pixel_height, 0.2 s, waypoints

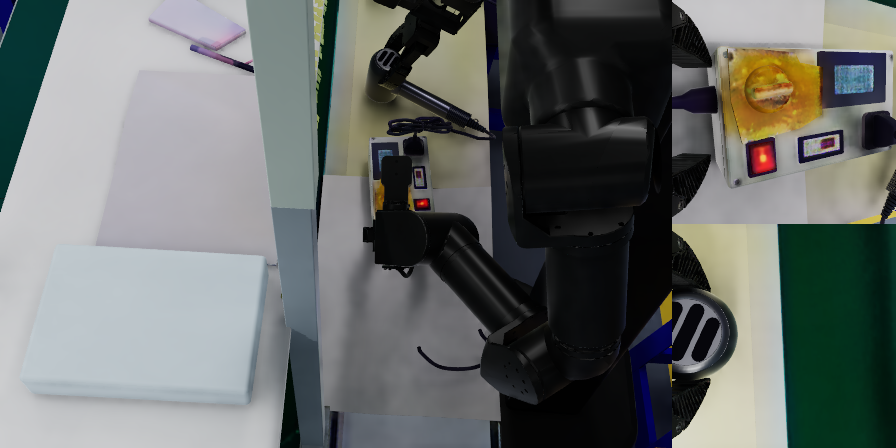R 100 1271 1136, -46 89 5, 12 0 99, 71. L 117 1301 770, 12 85 51, 99 -10 -7, 72. Camera 1347, 0 85 52, 100 0 0

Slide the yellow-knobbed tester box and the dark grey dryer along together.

R386069077500500500476 L401232047501500500501
